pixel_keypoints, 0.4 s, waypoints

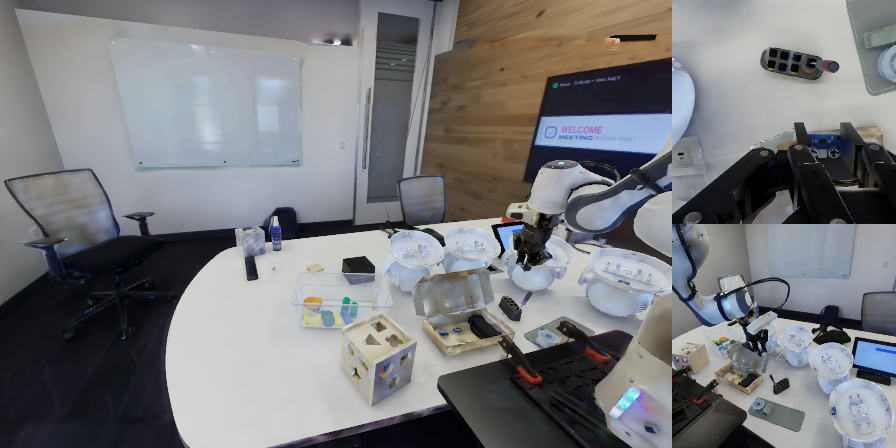R 617 132 889, 9 84 54, 13 53 -84, 29. Camera 655, 3 -94 -35

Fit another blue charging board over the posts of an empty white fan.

R715507560699544549705548581
